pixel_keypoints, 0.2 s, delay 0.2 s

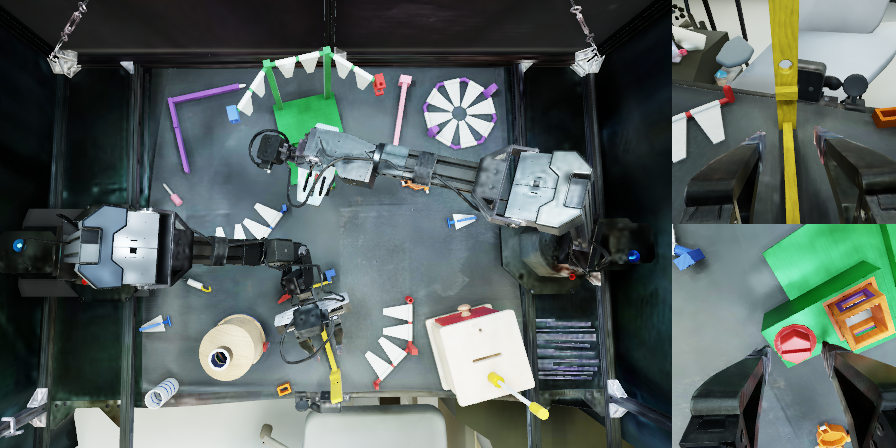R -28 -99 813, -3 9 100, 26 -96 9, 39. L -17 264 790, 29 94 20, -95 30 -3, 37. Camera 857, 2 -9 -100

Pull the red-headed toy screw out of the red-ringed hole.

R486410504484448504490412503 L474613500480697500504686500
